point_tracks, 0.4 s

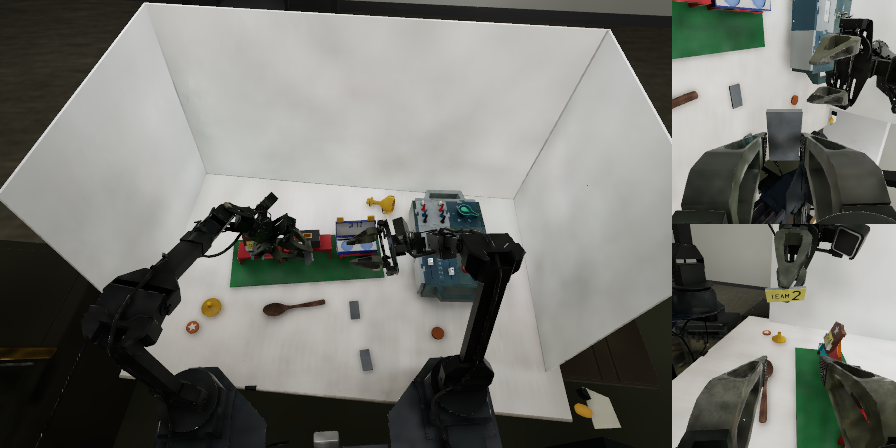R 43 73 975, -99 13 -2, -12 -85 51, 48. L -78 68 925, 76 41 50, 64 -45 -62, 27. Camera 1059, 1 -57 -82
0: (397.9, 246.0, 0.977)
1: (354.3, 263.9, 0.957)
2: (350.5, 240.6, 0.992)
10: (262.3, 232.4, 0.865)
11: (310.0, 247.7, 0.910)
12: (298.7, 255.5, 0.939)

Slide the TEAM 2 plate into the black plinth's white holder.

0: (386.8, 244.4, 0.964)
1: (342.0, 255.9, 0.927)
2: (339.2, 236.3, 0.972)
10: (258.7, 223.8, 0.898)
11: (299.8, 248.9, 0.937)
12: (295.7, 250.8, 0.952)
